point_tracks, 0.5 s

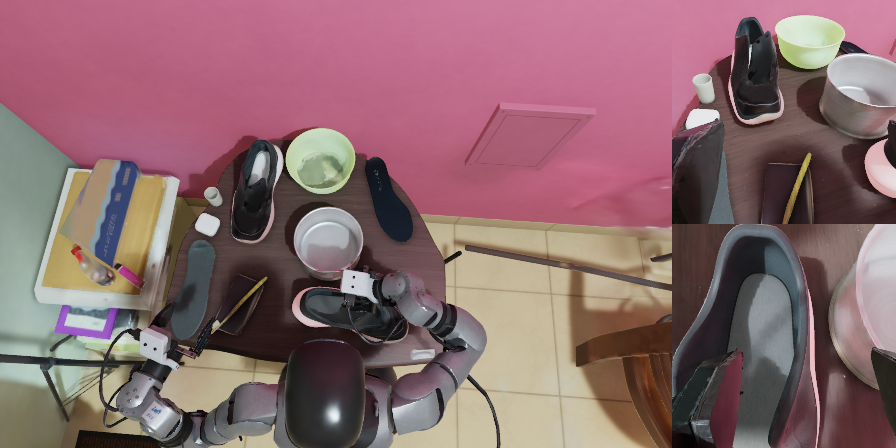R 26 151 995, -65 15 75, 12 -95 29, 61. L -286 178 858, 36 -76 54, 93 32 -18, 80. Camera 1140, 0 -33 -94
0: (385.9, 288.4, 0.905)
1: (345.3, 308.2, 0.983)
2: (349.4, 272.7, 1.006)
10: (155.2, 371.8, 0.794)
11: (213.2, 323.5, 0.849)
12: (169.1, 305.4, 0.867)

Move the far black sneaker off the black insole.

0: (379.4, 291.9, 0.915)
1: (342.6, 303.9, 1.003)
2: (346.7, 277.6, 1.018)
